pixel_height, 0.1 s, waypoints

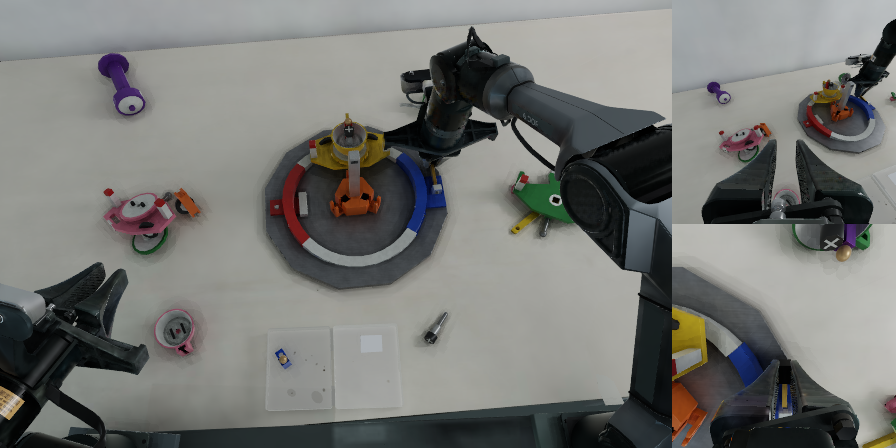R 128 662 432, -2 99 10, 100 1 9, 12. L -252 459 162, 24 41 88, 96 3 -27, 21. Camera 695, -4 90 43, 100 4 0

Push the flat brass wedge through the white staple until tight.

R433162031499500500488 L104281237500500500500
